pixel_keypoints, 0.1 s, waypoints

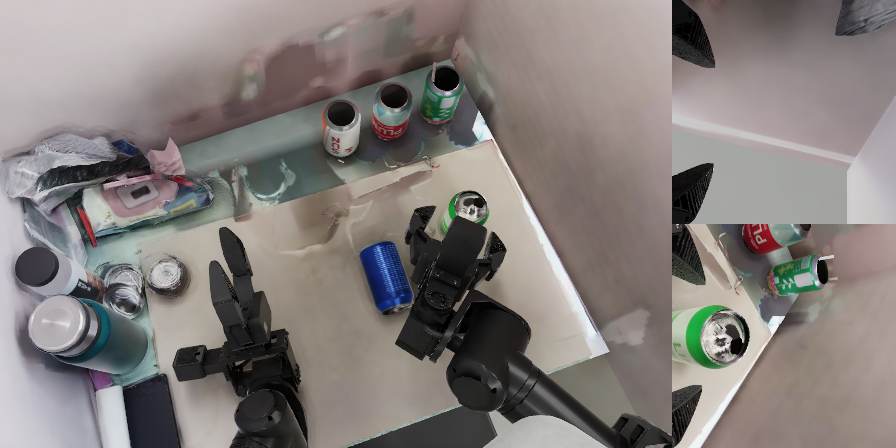R 205 -9 980, 36 -55 76, 90 41 -14, 92. L -162 21 829, -25 -86 -44, 4 45 -89, 92. Camera 1023, 0 -31 -95

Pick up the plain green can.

R613544518598460516662502516 L409627500374555497386494502
